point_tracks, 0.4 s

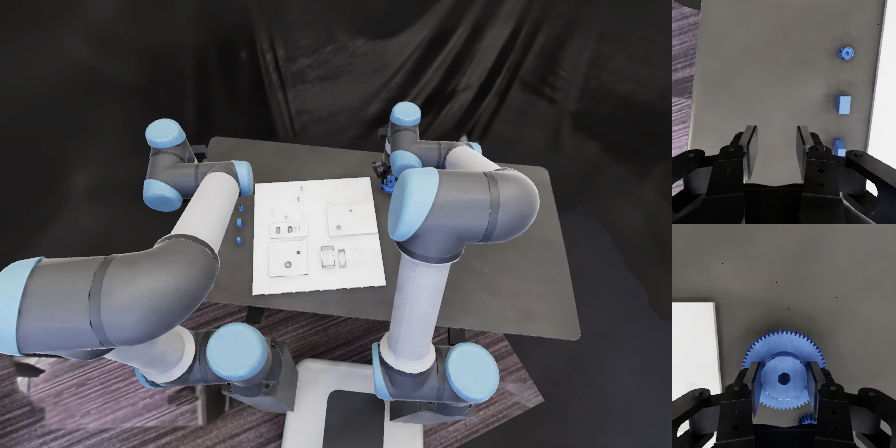R 177 -143 1254, -1 49 87, 100 -7 5, 31. L -376 -58 1097, -1 48 88, 100 -7 5, 28. Camera 1080, 1 -48 -87
0: (396.4, 155.6, 1.149)
1: (383.1, 180.0, 1.253)
2: (398.9, 179.0, 1.255)
10: (188.8, 178.6, 0.992)
11: (211.0, 202.9, 1.099)
12: (193.6, 204.0, 1.096)

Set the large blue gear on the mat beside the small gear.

0: (404.8, 157.3, 1.153)
1: (395.7, 181.1, 1.257)
2: (401.8, 180.7, 1.258)
10: (188.9, 178.5, 0.992)
11: (211.0, 202.9, 1.099)
12: (193.6, 204.0, 1.096)
